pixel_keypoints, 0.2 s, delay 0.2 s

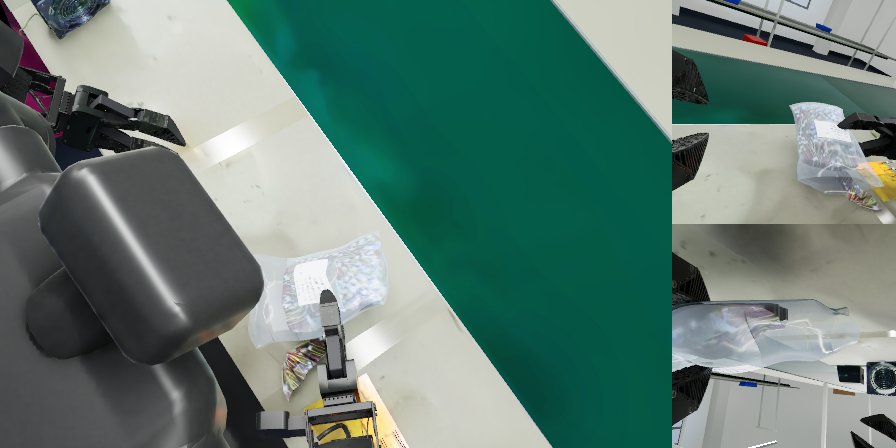R -10 116 1281, -11 -85 52, -10 -51 -86, 46. L -243 -118 1253, 88 26 39, -47 57 68, 28. Camera 1365, 0 -28 -96

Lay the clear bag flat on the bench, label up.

R513620532485539520482528550 L265349500337399499347372501
